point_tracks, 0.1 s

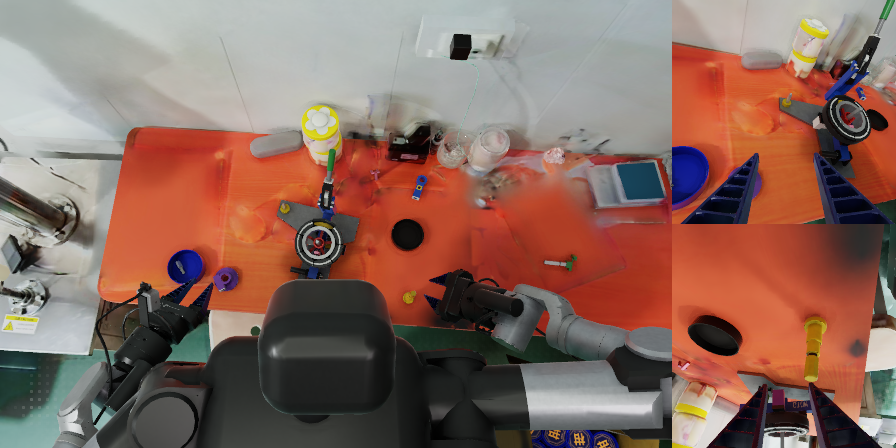R 236 162 1130, -36 -5 93, -34 94 -8, 37. L -308 137 1037, 41 -69 60, 89 17 -42, 49. Camera 1244, 0 -31 -95
0: (460.3, 298.6, 1.018)
1: (434.1, 278.1, 1.132)
2: (426.8, 299.8, 1.127)
10: (168.1, 326.9, 0.965)
11: (213.1, 287.2, 1.022)
12: (189.8, 280.3, 1.051)

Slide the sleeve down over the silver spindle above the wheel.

0: (460.2, 297.1, 1.019)
1: (432.7, 278.8, 1.133)
2: (425.7, 300.3, 1.126)
10: (168.1, 326.9, 0.965)
11: (213.3, 287.2, 1.022)
12: (189.6, 280.2, 1.052)
